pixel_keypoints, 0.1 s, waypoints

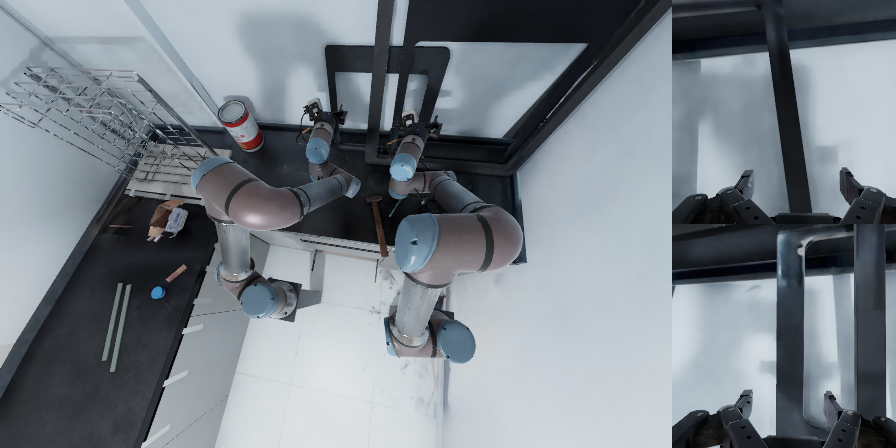R 340 -412 802, 43 -79 44, -90 -34 27, 76. L -22 -499 885, 15 -84 52, -99 -15 4, 87. Camera 954, -9 -31 -94

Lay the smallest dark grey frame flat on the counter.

R580368498601344499576336498 L492336541485311541509312530
